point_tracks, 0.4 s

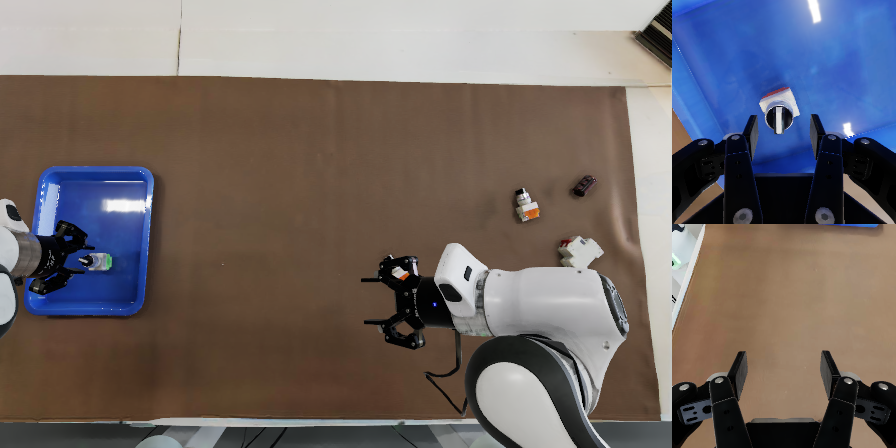R 56 131 637, -72 13 69, -6 -99 13, 66. L -526 73 771, -2 13 99, 33 -94 13, 48. Camera 875, 2 -14 -99
0: (431.1, 301.2, 0.555)
1: (370.5, 326.2, 0.631)
2: (367.0, 275.3, 0.642)
10: (38.1, 256.5, 0.652)
11: (89.6, 243.5, 0.776)
12: (76.0, 274.6, 0.767)

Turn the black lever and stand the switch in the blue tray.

0: (431.1, 301.3, 0.555)
1: (370.4, 326.3, 0.631)
2: (366.9, 275.5, 0.642)
10: (6.7, 256.9, 0.588)
11: (68.5, 243.2, 0.712)
12: (53.2, 277.2, 0.702)
